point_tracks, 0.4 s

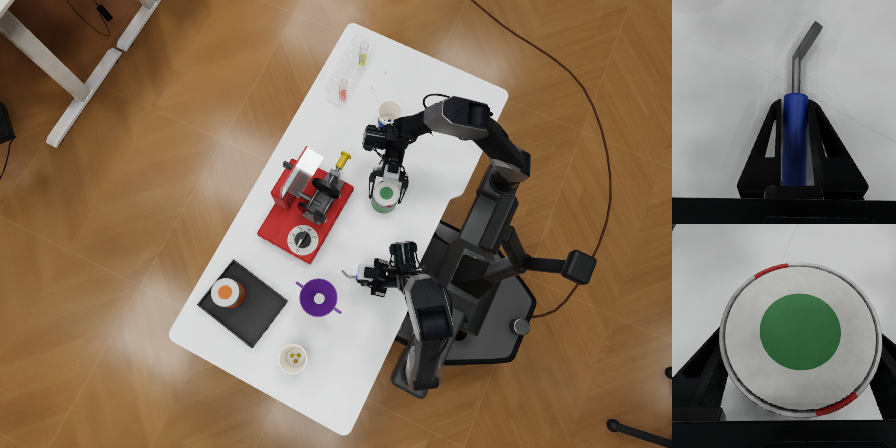R 149 -82 1352, -16 93 33, -98 -19 6, 80. L 77 161 1339, -69 9 72, 13 -96 24, 17. Camera 1357, -1 -23 -97
0: (393.6, 157.7, 1.312)
1: (401.8, 199.8, 1.349)
2: (369.1, 193.6, 1.354)
10: (393.3, 277.8, 1.253)
11: (362.6, 271.8, 1.344)
12: (361.2, 284.0, 1.335)

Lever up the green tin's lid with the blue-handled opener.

0: (393.5, 157.6, 1.312)
1: (399.8, 199.4, 1.349)
2: (370.9, 193.9, 1.354)
10: (394.7, 272.8, 1.192)
11: (370.6, 265.5, 1.298)
12: (368.6, 272.1, 1.295)
